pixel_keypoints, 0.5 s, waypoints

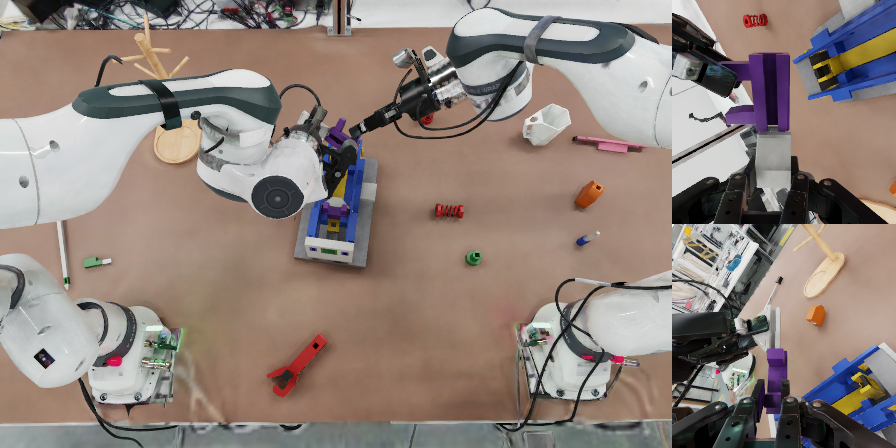R 47 -197 847, -83 35 43, 31 -35 88, 17. L -54 -209 853, 10 -50 86, -47 74 48, 32. Camera 1039, 0 -34 -94

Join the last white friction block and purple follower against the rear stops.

R573321499521363508523361490 L473388497480366489484353507
